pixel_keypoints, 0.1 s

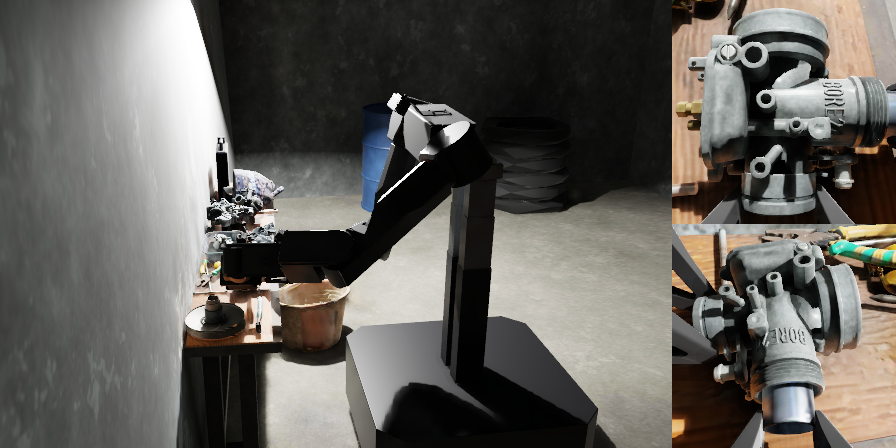R -177 142 1848, -87 44 25, 5 -41 91, 22. L -240 159 1804, -3 42 91, 100 -1 4, 32. Base. Camera 796, 0 -94 -34

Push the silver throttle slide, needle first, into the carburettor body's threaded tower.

R471550502432582505433576494 L405566501414590500406591501 B500500500
